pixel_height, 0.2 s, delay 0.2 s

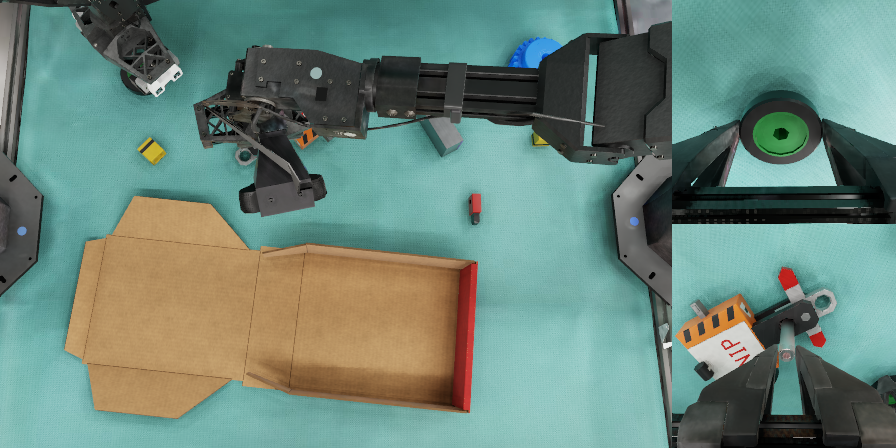R -70 702 276, -8 99 14, -97 -5 -22, 12. L -247 761 384, 1 100 0, 72 0 -69, 60. Camera 786, 2 98 22, 100 -2 0

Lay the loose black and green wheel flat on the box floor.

R269133069500502499488 L143071024500500500459
